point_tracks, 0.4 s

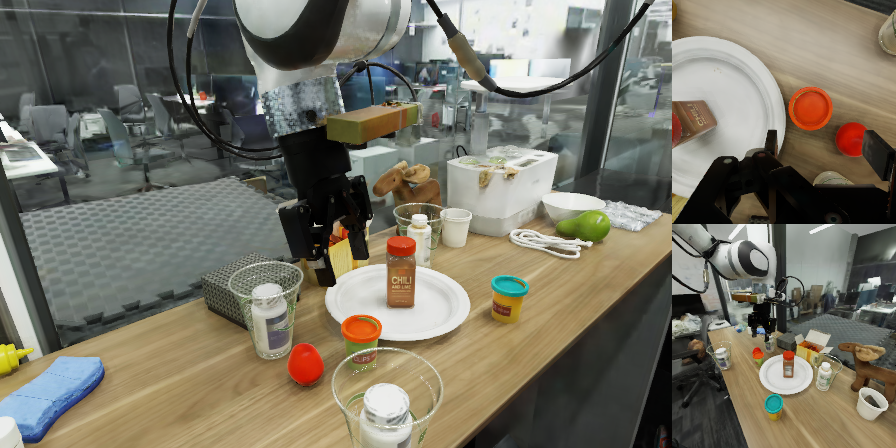R 11 54 512, 25 94 23, -55 33 -77, 68. Camera 368, -4 -93 -37
0: (319.6, 172.4, 0.484)
1: (363.3, 254.5, 0.546)
2: (324.5, 284.8, 0.478)

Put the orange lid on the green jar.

0: (322.7, 160.7, 0.475)
1: (367.1, 245.8, 0.536)
2: (328.2, 275.4, 0.468)
